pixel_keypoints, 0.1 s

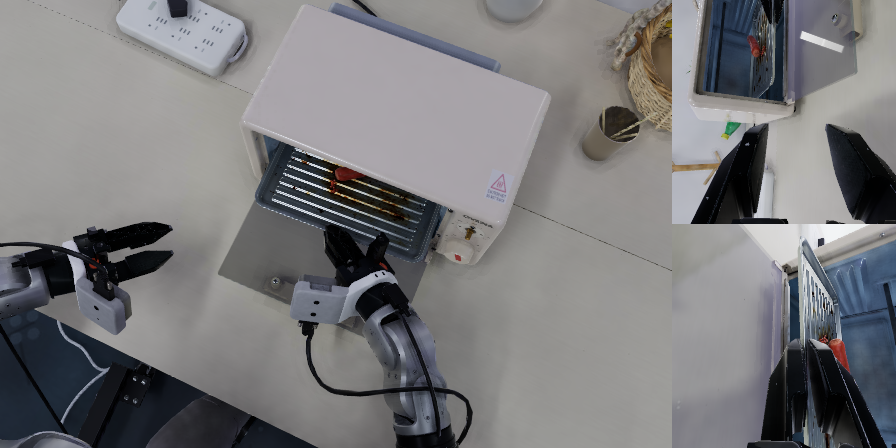R -6 12 777, -47 -67 57, 19 -71 -68, 5. L -201 22 757, 85 -27 46, -17 67 72, 40. Camera 822, 0 -32 -95

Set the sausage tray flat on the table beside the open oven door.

R533671479481560479484544482 L221575500329551498328505502
